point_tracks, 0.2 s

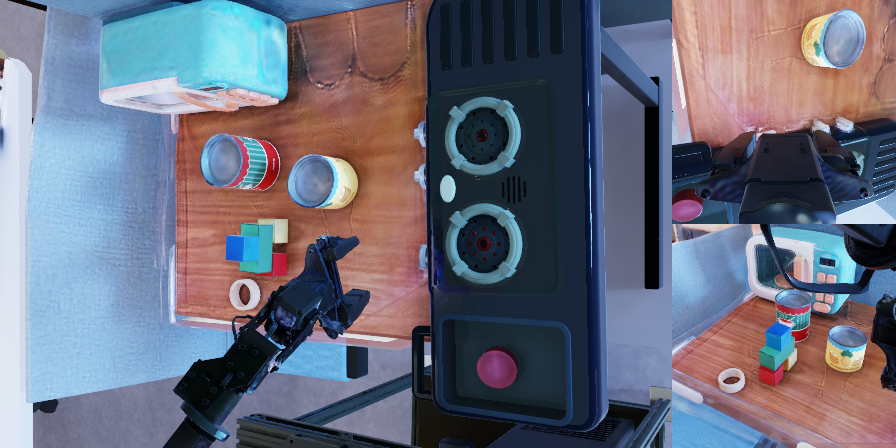R 13 50 746, 50 -36 79, -21 -93 -29, 51. Camera 755, -53 0 -85
0: (284.9, 325.8, 0.651)
1: (355.5, 302.2, 0.756)
2: (341.6, 240.0, 0.735)

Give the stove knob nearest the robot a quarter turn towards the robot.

done
